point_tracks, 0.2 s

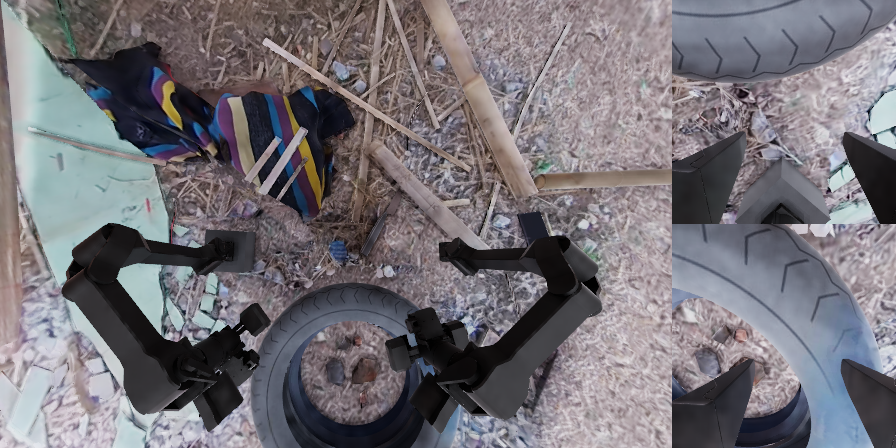R 200 286 569, -10 18 98, 97 -21 14, 59. L -230 271 567, 9 16 98, -76 65 -4, 68. Camera 834, 0 -5 -100
0: (440.2, 354.3, 0.452)
1: (399.7, 340.3, 0.564)
2: (428.2, 331.7, 0.575)
10: (216.7, 348.7, 0.449)
11: (232.2, 341.8, 0.566)
12: (259.0, 319.0, 0.569)

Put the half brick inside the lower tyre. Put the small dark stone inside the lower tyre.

0: (450.0, 330.4, 0.453)
1: (407.2, 319.6, 0.566)
2: (435.6, 311.1, 0.576)
10: (216.7, 348.7, 0.449)
11: (232.1, 341.9, 0.566)
12: (259.1, 318.9, 0.569)
